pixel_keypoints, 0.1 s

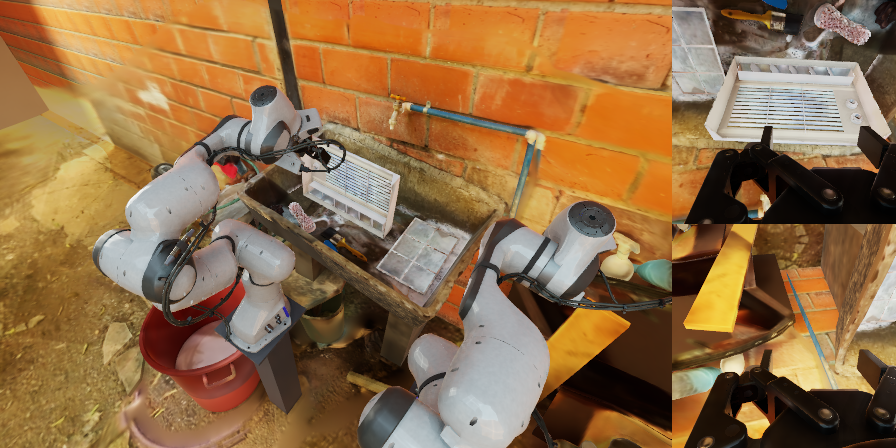R 514 101 917, 27 32 91, -78 -48 40, 89. L -67 -205 1175, 30 28 91, -82 -41 40, 88. Camera 1144, 0 -67 -74

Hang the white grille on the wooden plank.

R706524542710568539672529535 L464377500465395502494414498
